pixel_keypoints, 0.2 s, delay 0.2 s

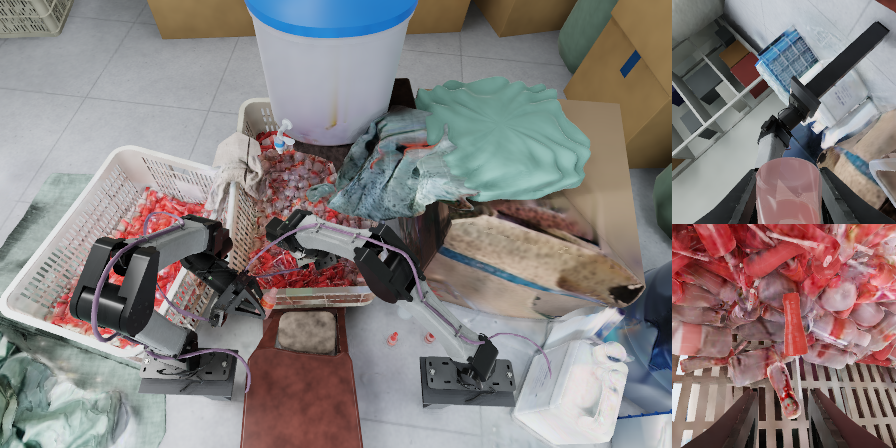R 3 71 1074, 47 10 87, -30 -92 26, 26. L -160 187 844, 77 64 9, 5 -20 98, 29. Camera 1324, 2 -50 -86

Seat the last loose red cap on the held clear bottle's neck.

R477538527503548525497530523 L383577500428626483426632517
